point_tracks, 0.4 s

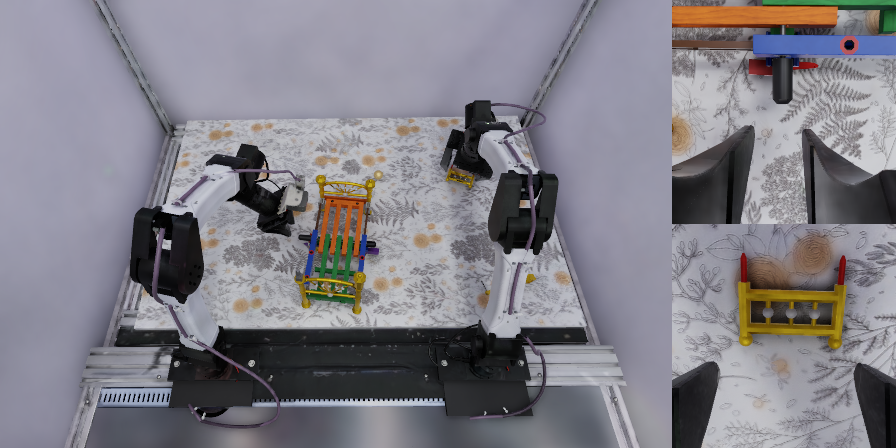R 361 -150 1111, 18 6 98, 93 32 -19, 84. L -114 6 981, 71 44 56, -14 86 -50, 31. Camera 949, -2 -51 -86
0: (469.5, 162.1, 0.993)
1: (445.1, 165.8, 1.121)
2: (481.5, 176.5, 1.101)
10: (250.6, 204.2, 0.914)
11: (288.3, 235.4, 0.968)
12: (292.3, 217.8, 0.993)

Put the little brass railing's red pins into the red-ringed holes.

0: (468.0, 164.4, 1.021)
1: (444.6, 167.4, 1.149)
2: (480.4, 178.0, 1.128)
10: (250.5, 204.3, 0.914)
11: (288.3, 235.5, 0.968)
12: (292.3, 217.7, 0.993)
